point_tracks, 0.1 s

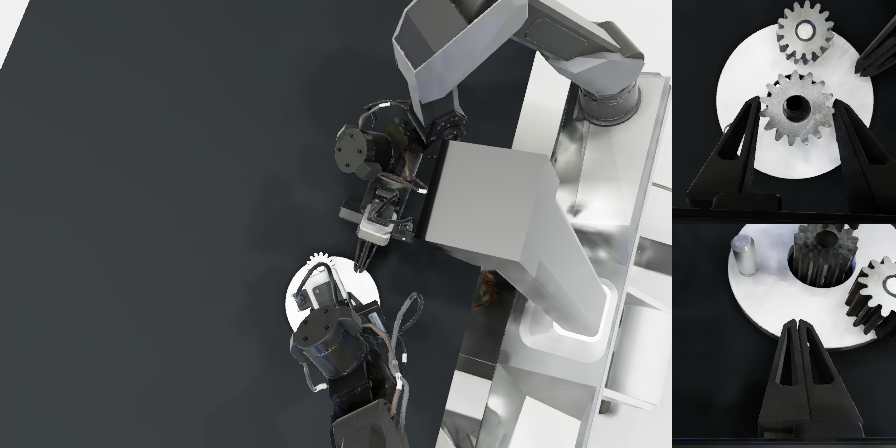R 36 61 890, -31 90 30, -94 -34 4, 0. L -5 112 831, -22 -38 90, 92 -38 7, 42. Camera 905, 0 -17 -99
0: (388.4, 190.0, 0.854)
1: (367.0, 268.1, 0.890)
2: (354.0, 263.3, 0.891)
10: (354.5, 356.7, 0.723)
11: (353.3, 297.2, 0.833)
12: (311.2, 315.1, 0.829)

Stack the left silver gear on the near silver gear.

0: (388.8, 190.2, 0.855)
1: (367.7, 267.7, 0.893)
2: (354.8, 263.0, 0.894)
10: (355.2, 356.1, 0.736)
11: (351.4, 298.2, 0.845)
12: (316.4, 312.8, 0.842)
